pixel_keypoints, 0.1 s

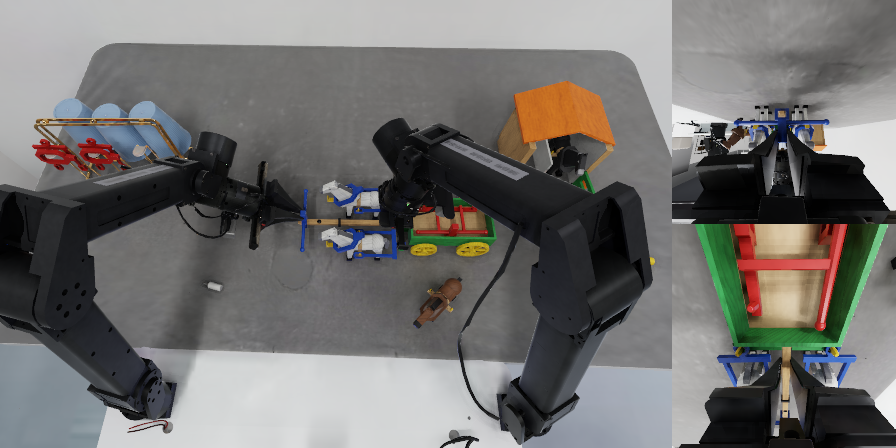R 96 -5 741, -15 42 90, -2 90 -43, 10. L -73 -18 721, 83 25 50, 2 -91 42, 11. Camera 717, -2 -43 -90

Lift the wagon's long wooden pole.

R568451500549489497549504503 L405460500465480496465494503
